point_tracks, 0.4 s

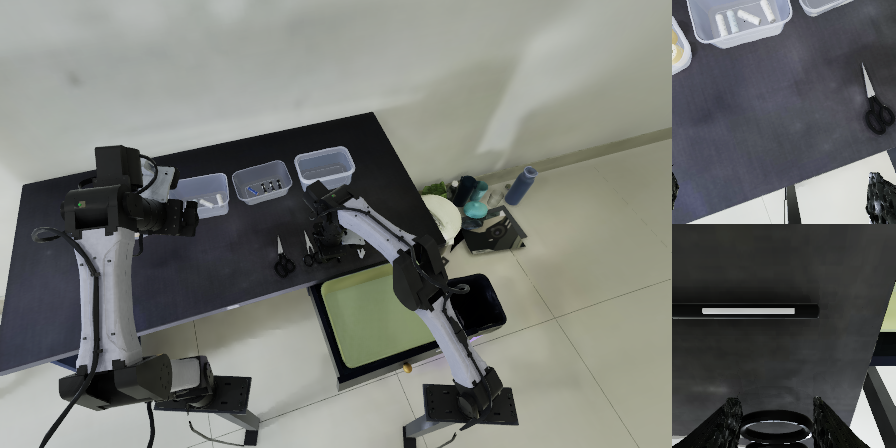R -32 85 1045, -19 57 80, 29 81 -51, 37. L -334 -11 767, 0 5 100, 100 6 0, 94. Camera 960, 2 -55 -84
0: (332.2, 230.9, 0.949)
1: (321.7, 246.0, 1.059)
2: (327.3, 263.6, 1.031)
10: (142.4, 214.6, 0.647)
11: (200.2, 220.6, 0.767)
12: (144.5, 217.1, 0.767)

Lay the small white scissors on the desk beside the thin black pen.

0: (331.6, 234.7, 0.967)
1: (322.2, 251.0, 1.076)
2: (327.0, 266.4, 1.049)
10: (142.3, 214.7, 0.647)
11: (200.2, 220.6, 0.767)
12: (144.4, 217.1, 0.767)
